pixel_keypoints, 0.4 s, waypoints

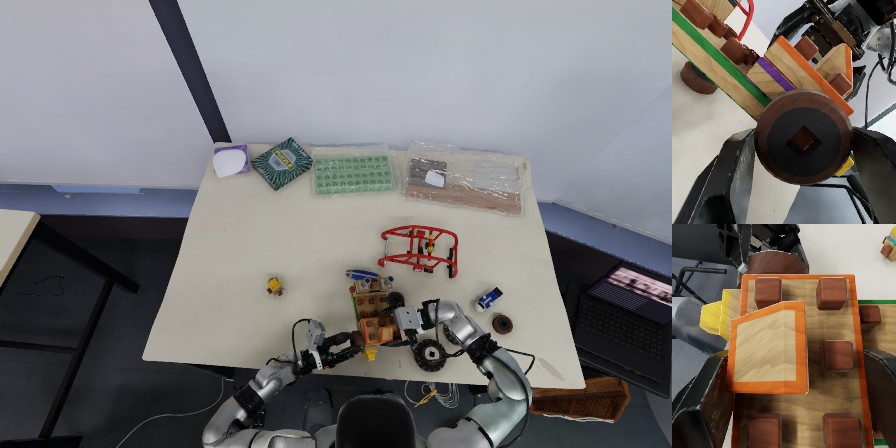R 114 264 872, -86 35 37, -16 -88 45, 63. L 44 292 865, 94 -28 22, 30 27 -92, 51. Camera 1021, 0 -48 -88

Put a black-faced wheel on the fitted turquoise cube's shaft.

R590641500548679503542638496 L472702500524692489512661510
